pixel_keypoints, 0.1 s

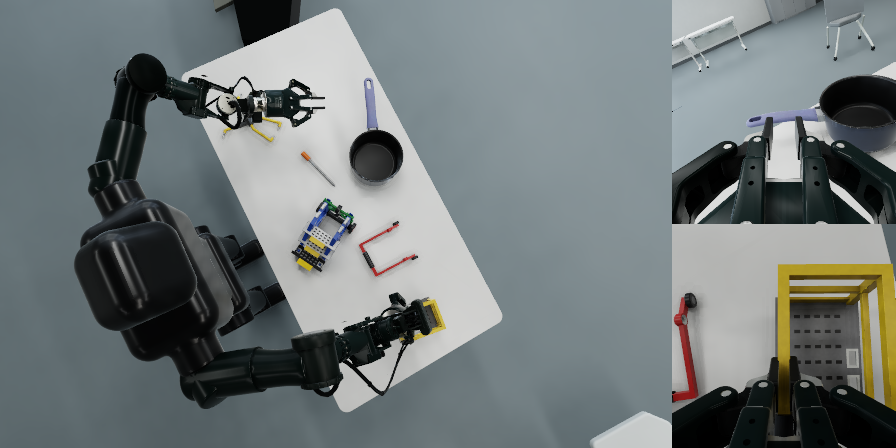R 209 250 1356, 39 -2 92, 34 93 -13, 10. L -45 -349 1358, 95 -9 30, 4 99 15, 24. Camera 1512, 0 -14 -99

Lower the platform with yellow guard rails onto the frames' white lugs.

R557628480567609481570618482 L444321500485332500484309500
